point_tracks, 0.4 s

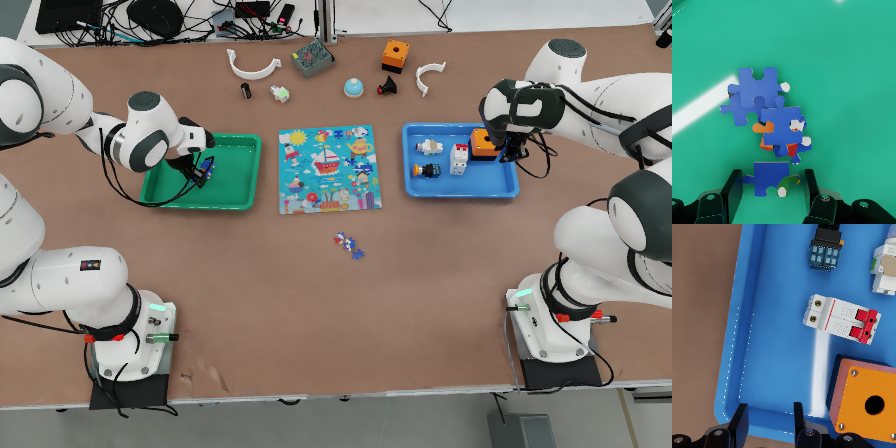R 445 -189 1093, 1 41 91, -18 -90 41, 36. L -428 -132 1232, 1 42 91, 80 54 -26, 49. Camera 1076, -1 -41 -91
0: (519.8, 125.3, 0.983)
1: (505.5, 162.3, 1.081)
2: (498.3, 145.0, 1.104)
10: (180.6, 158.0, 1.123)
11: (203.0, 186.2, 1.223)
12: (186.7, 174.6, 1.241)

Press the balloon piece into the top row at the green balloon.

0: (519.9, 125.2, 0.983)
1: (505.6, 162.3, 1.081)
2: (498.3, 145.0, 1.104)
10: (180.3, 157.0, 1.120)
11: (200.7, 183.8, 1.223)
12: (188.5, 175.1, 1.236)
